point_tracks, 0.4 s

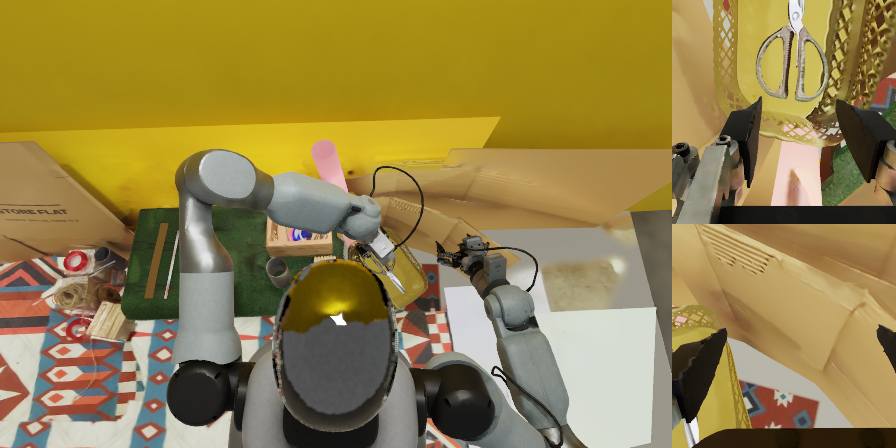R 334 41 1164, -20 -50 85, 97 -22 10, 92. L 119 76 1187, 22 30 93, -77 64 -3, 47. Camera 1232, 2 -38 -92
0: (471.6, 262.0, 1.062)
1: (433.2, 242.4, 1.158)
2: (469.7, 233.9, 1.169)
10: (370.7, 239.1, 1.075)
11: (367.7, 257.2, 1.186)
12: (385.0, 242.6, 1.188)

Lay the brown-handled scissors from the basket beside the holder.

10: (378.9, 241.6, 1.123)
11: (373.8, 259.2, 1.233)
12: (390.9, 245.4, 1.236)
